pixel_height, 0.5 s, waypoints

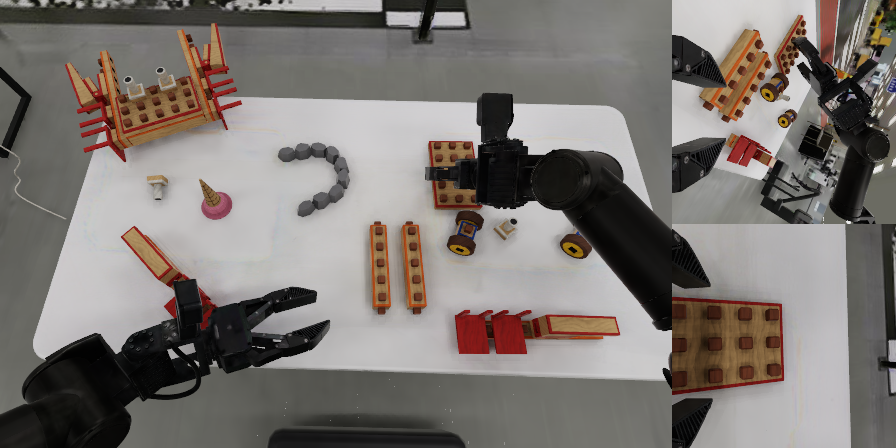R 250 714 415, 0 86 50, 100 0 0, 100. L -28 621 113, 92 24 31, 38 -34 -86, 51. Camera 740, 0 92 39, 100 0 0

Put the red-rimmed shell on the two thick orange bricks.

R452174001500501500499 L318312119500500500501
